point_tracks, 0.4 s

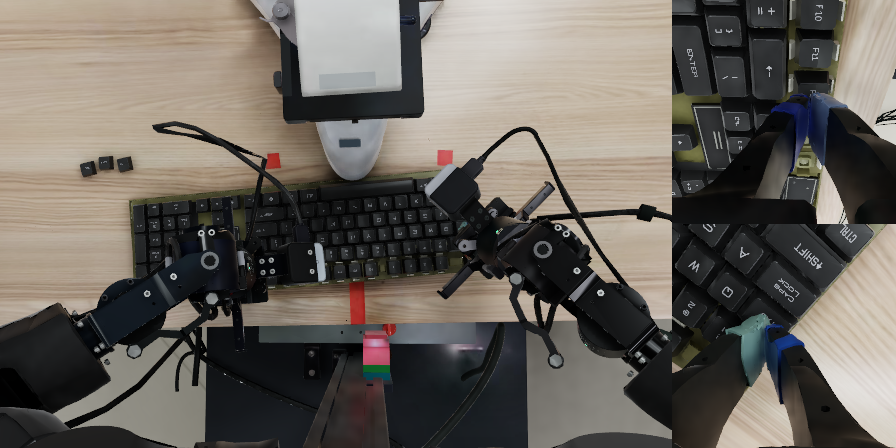R 160 6 810, -14 -14 98, 70 -71 0, 0. L -102 63 810, 8 14 99, 10 98 -15, 0. Camera 853, -4 -7 -100
0: (510.0, 246.2, 0.692)
1: (464.3, 234.7, 0.810)
2: (476.1, 222.8, 0.810)
10: (226.1, 270.0, 0.692)
11: (251.2, 285.4, 0.809)
12: (249.8, 268.8, 0.811)

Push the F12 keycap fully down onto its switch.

0: (510.2, 249.8, 0.694)
1: (465.5, 239.5, 0.812)
2: (477.2, 227.6, 0.812)
10: (228.2, 276.7, 0.699)
11: (252.6, 292.4, 0.815)
12: (251.4, 275.8, 0.818)
